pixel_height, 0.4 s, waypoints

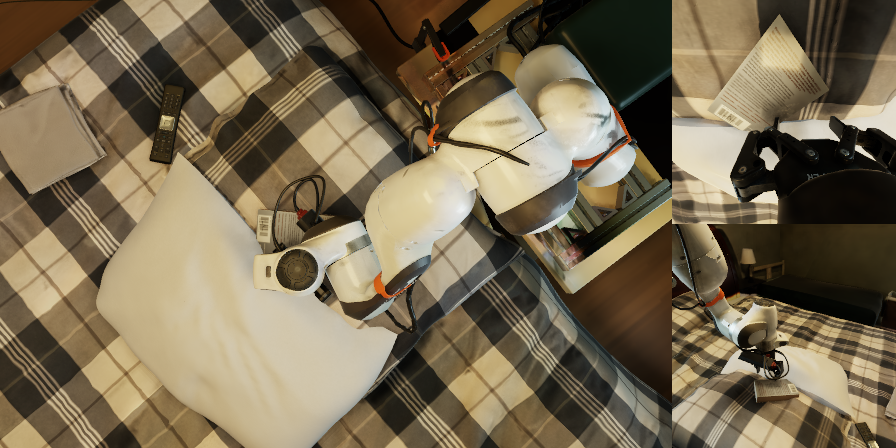R -58 1470 10, 0 100 1, 70 1 -71, 87. Camera 1593, 1 100 8, 100 -1 0

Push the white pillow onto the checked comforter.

R290291081500503499500
